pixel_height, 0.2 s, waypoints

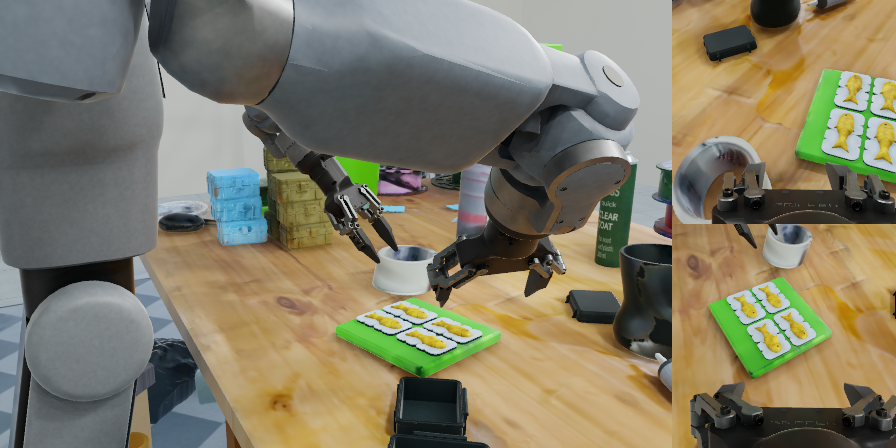R 159 283 700, -2 75 66, 99 -7 12, 93. L 74 332 1018, 58 75 -32, -53 4 -85, 59. Camera 413, 0 27 96, 100 1 0

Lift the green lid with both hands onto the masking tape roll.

R483304120500499501494 L382254080500504501501
